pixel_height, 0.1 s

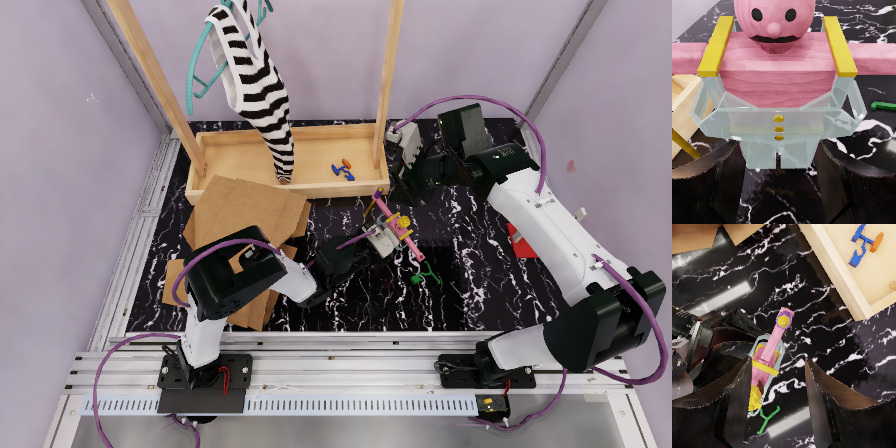R 117 609 436, -68 65 35, 45 -1 89, 42. L 110 768 417, 78 12 62, 57 30 -77, 54. Camera 853, -1 86 51, 100 2 0

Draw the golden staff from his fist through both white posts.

R397188250505502502499 L387235094501501497460
